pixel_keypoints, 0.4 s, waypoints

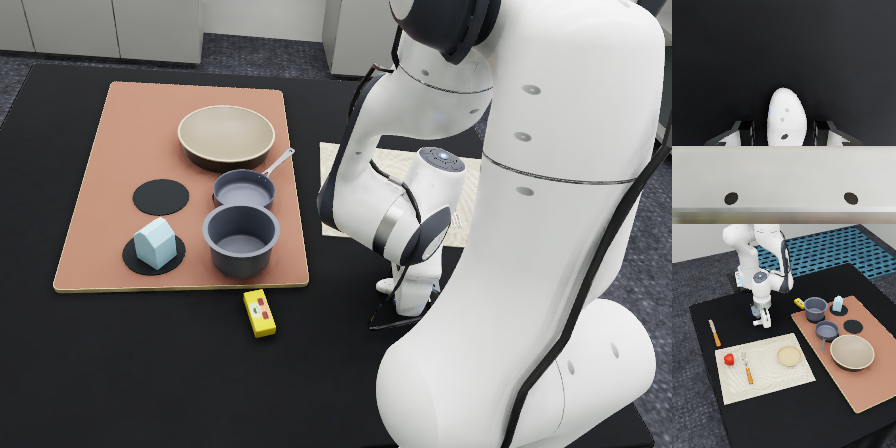R 109 107 938, -15 71 69, -1 -70 72, 51. Camera 727, 15 -71 -69

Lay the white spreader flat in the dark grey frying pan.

R576519504560596523560582484
